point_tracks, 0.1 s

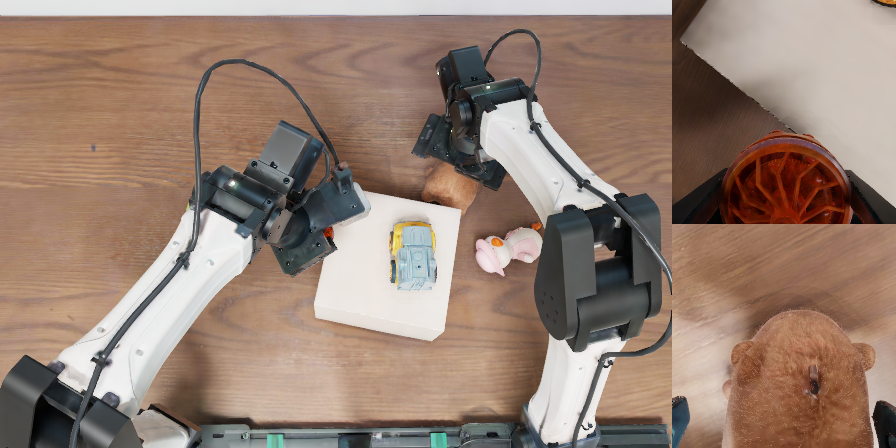R 193 -97 902, 6 15 99, 90 42 -12, 90. L -31 18 772, 30 17 94, 45 84 -29, 51. Camera 879, 1 -33 -94
0: (470.2, 140.0, 0.784)
1: (425.7, 148.7, 0.909)
2: (489.6, 177.0, 0.896)
10: (278.6, 222.2, 0.659)
11: (324.8, 259.5, 0.762)
12: (301.9, 215.4, 0.782)

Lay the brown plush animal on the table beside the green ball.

0: (469.3, 148.9, 0.801)
1: (425.4, 159.8, 0.926)
2: (489.0, 186.3, 0.911)
10: (307.7, 218.2, 0.663)
11: (342.2, 247.5, 0.770)
12: (334.9, 228.9, 0.779)
